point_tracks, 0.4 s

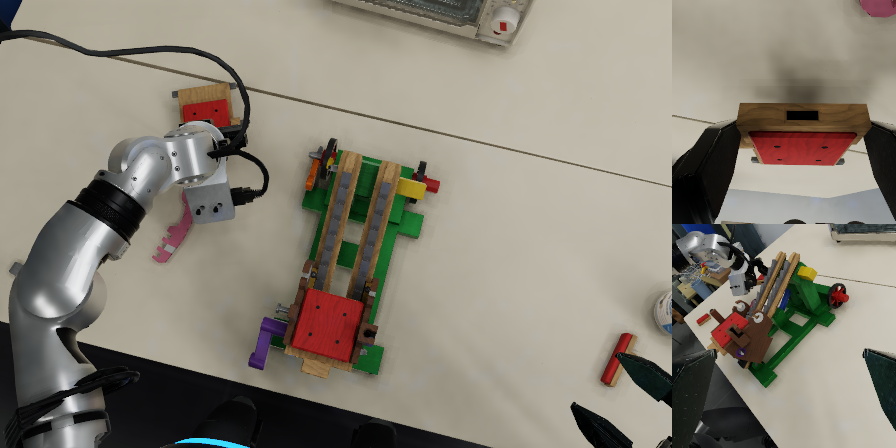R 241 145 571, -67 -61 42, 71 -39 58, 81. L -162 -104 816, -7 -20 98, -99 15 -4, 68. Camera 808, 0 -26 -97
0: (732.0, 493.0, 0.520)
1: (578.3, 419.2, 0.541)
2: (631.7, 358.3, 0.600)
10: (195.6, 150.9, 0.698)
11: (174.6, 147.6, 0.814)
12: (243.4, 137.2, 0.817)

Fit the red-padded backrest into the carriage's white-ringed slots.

0: (718.0, 468.8, 0.522)
1: (557.2, 410.2, 0.555)
2: (610.9, 347.6, 0.610)
10: (210.1, 147.2, 0.688)
11: (216.0, 140.9, 0.808)
12: (252.3, 133.5, 0.803)
